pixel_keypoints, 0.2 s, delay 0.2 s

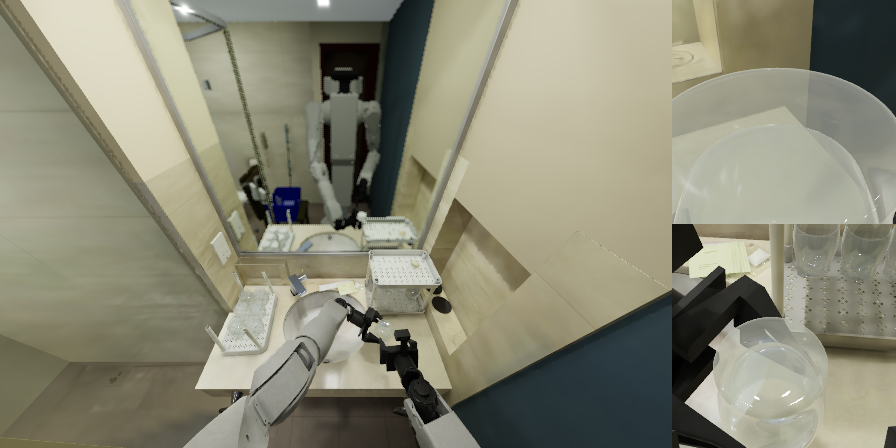R 204 422 684, -8 -14 99, 100 -5 7, 80. L 197 453 774, 88 41 -25, -46 55 -70, 70. Base. Camera 983, 0 -79 -61

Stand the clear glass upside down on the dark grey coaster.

R563702562539665552562661551 L522639499545677505550650492 B500500500
